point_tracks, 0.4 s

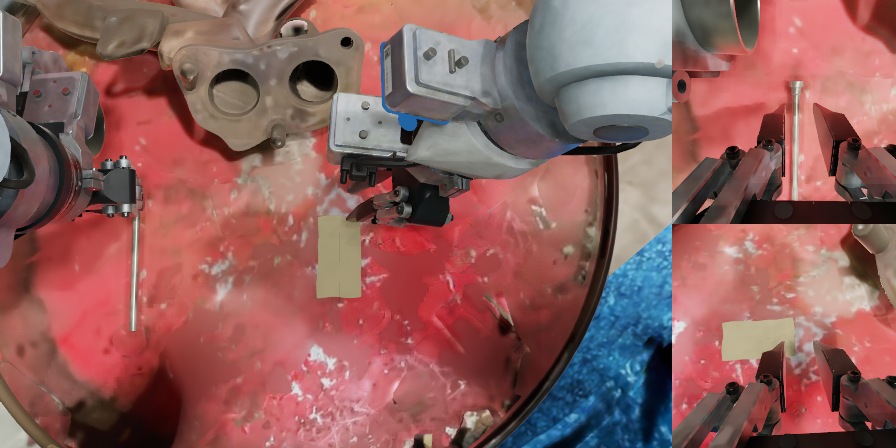R 16 -17 701, -43 25 87, 2 -96 29, 23. L -170 -17 724, 14 6 99, 99 -6 -13, 21. Camera 701, -15 -29 -94
0: (437.1, 152.6, 0.597)
1: (355.8, 228.4, 0.694)
2: (356.3, 176.4, 0.707)
10: (60.9, 187.6, 0.605)
11: (150.3, 201.3, 0.721)
12: (102.1, 204.6, 0.726)

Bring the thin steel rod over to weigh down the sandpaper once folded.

0: (432.8, 154.9, 0.599)
1: (353.0, 231.4, 0.696)
2: (353.1, 180.3, 0.709)
10: (61.7, 187.2, 0.607)
11: (150.4, 201.8, 0.723)
12: (103.3, 205.0, 0.728)
